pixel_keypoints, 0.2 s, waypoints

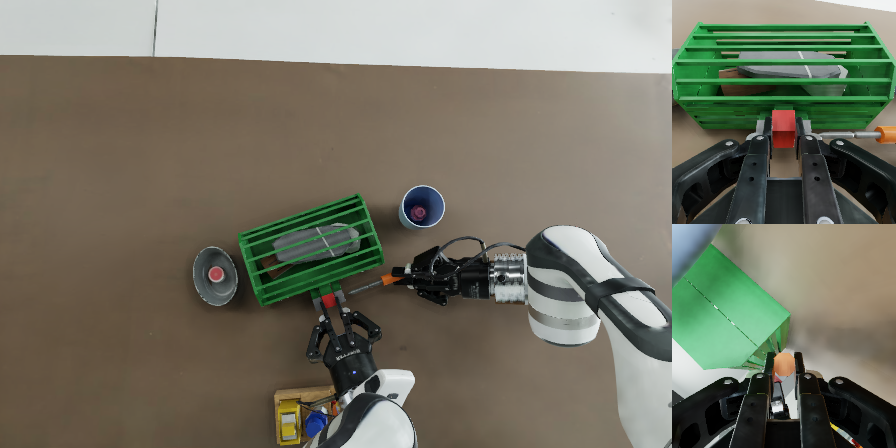R 121 99 827, -93 2 36, 24 79 57, 19. L -8 151 786, -29 -69 67, 94 -32 7, 22. Camera 875, 2 -15 -99

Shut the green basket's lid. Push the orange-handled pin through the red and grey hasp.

R626581498560574505561584492 L517710506501620505492625508
